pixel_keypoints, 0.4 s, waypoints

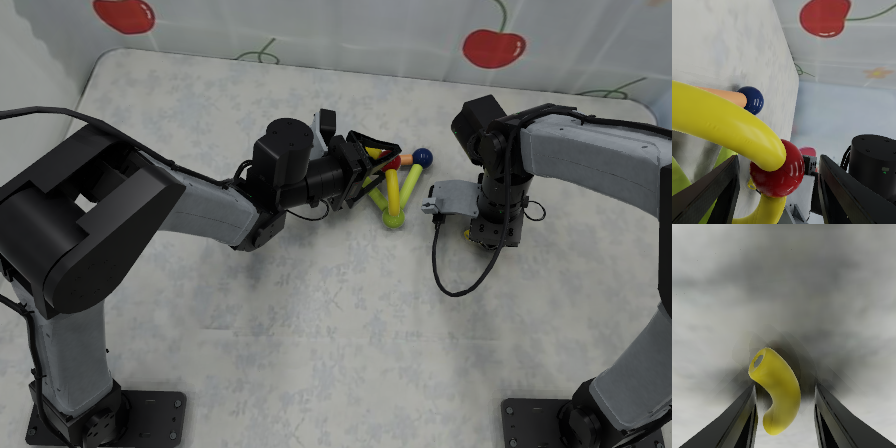R 240 13 736, 17 44 88, 24 -89 39, 41. L 72 -91 710, 86 -26 43, 25 -50 -83, 56. Camera 696, -1 -40 -92

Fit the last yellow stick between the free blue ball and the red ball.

R666456500654522511655504489 L478434499553398525546418475
